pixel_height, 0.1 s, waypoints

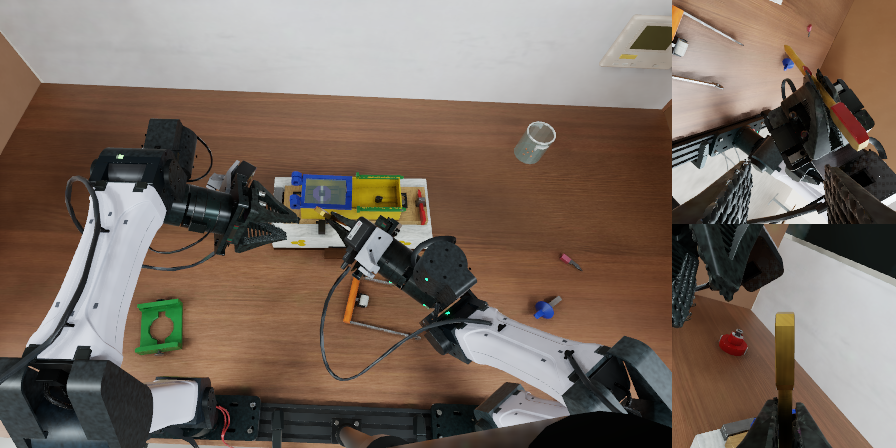R 13 591 306, -80 -5 60, 56 -45 70, 6. L -64 567 283, 87 49 3, 44 -82 35, 34. Camera 836, 2 89 45, 100 -2 0

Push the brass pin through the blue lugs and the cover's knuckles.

R336225247519481490494 L287216292477493499501
